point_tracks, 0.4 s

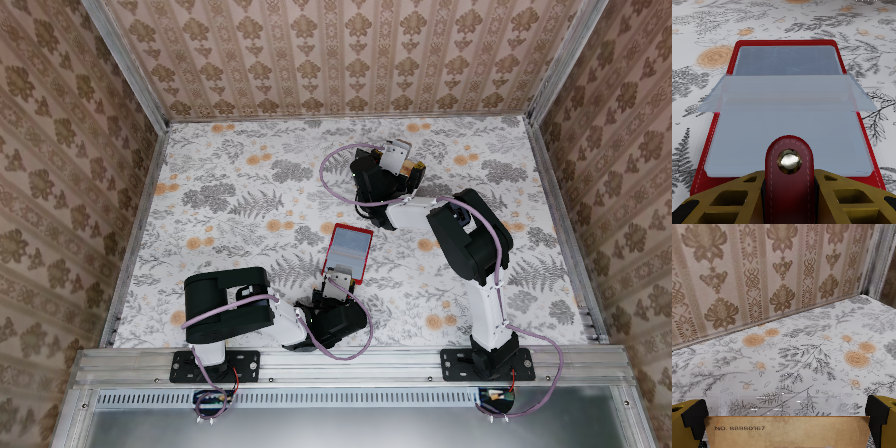R 170 -164 1034, 51 -64 57, 86 42 -29, 84. L 12 138 997, 22 -57 80, 97 20 -12, 21. Camera 954, -3 -49 -87
0: (381.5, 187.6, 0.965)
1: (384.1, 152.4, 1.049)
2: (420.9, 167.6, 1.018)
10: (329.8, 316.3, 0.901)
11: (348.9, 281.8, 0.994)
12: (332.9, 278.2, 0.999)

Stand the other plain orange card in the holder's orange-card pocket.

0: (380.3, 191.1, 0.975)
1: (383.9, 156.5, 1.058)
2: (418.2, 170.6, 1.030)
10: (330.2, 316.6, 0.900)
11: (345.6, 281.1, 0.994)
12: (337.7, 279.4, 0.996)
